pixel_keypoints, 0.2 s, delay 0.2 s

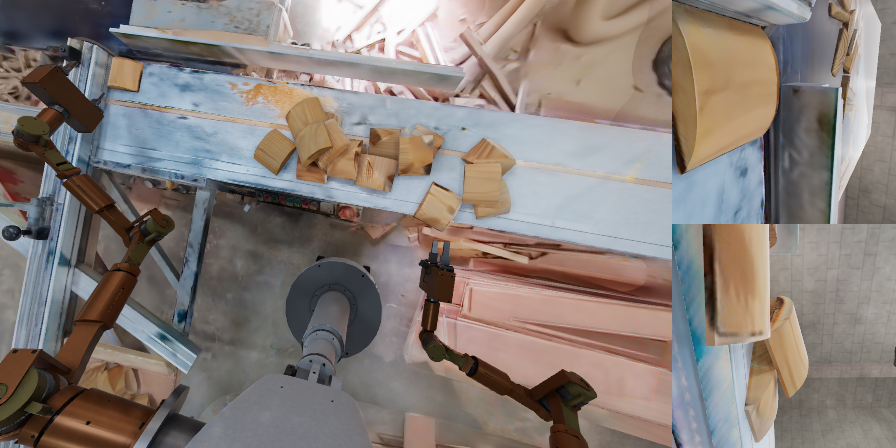R 317 65 697, 15 -99 1, -7 -2 -100, 80. L -787 -454 725, 0 -87 49, 2 -49 -87, 84. Base. Head 12 46. Camera 762, -8 -2 -100

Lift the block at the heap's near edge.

R596585530597527512606530548 L231321500238262506266308495 E500500
